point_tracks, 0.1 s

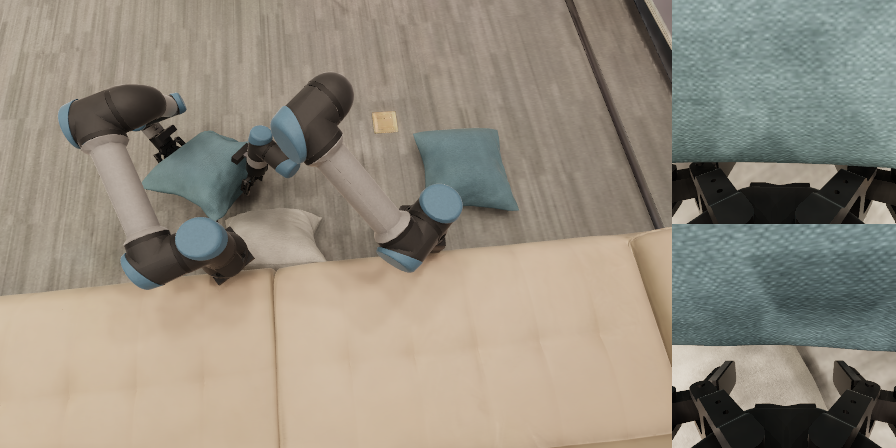R -328 -152 1405, -28 50 82, 45 -69 57, 85. L -671 -260 1536, 44 71 55, -44 70 -56, 85. Camera 1534, 0 -30 -95
0: (256.3, 166.9, 1.306)
1: (245.7, 194.3, 1.375)
2: (261.1, 177.7, 1.435)
10: (162.4, 141.0, 1.470)
11: (173.4, 171.6, 1.506)
12: (189.9, 157.1, 1.565)

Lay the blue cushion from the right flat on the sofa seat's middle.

0: (258.8, 165.0, 1.290)
1: (247.7, 192.7, 1.359)
2: (263.3, 176.1, 1.419)
10: (167.0, 139.1, 1.462)
11: (177.6, 170.1, 1.496)
12: (194.5, 155.7, 1.556)
